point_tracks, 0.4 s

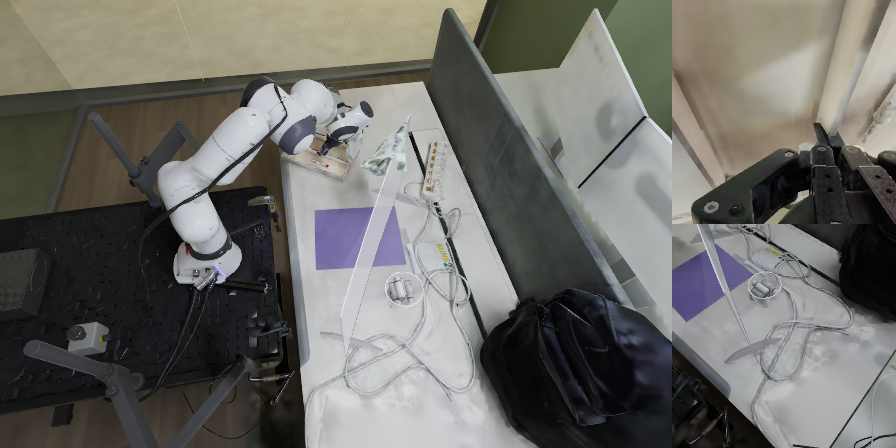R -68 -310 1553, -52 28 81, -41 75 -53, 5. Camera 1185, 0 -53 -85
0: (334.7, 138.9, 1.457)
1: (321.5, 150.2, 1.560)
2: (319.1, 153.9, 1.547)

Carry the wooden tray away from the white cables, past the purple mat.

0: (335.7, 137.8, 1.461)
1: (322.3, 149.1, 1.564)
2: (320.4, 152.2, 1.554)
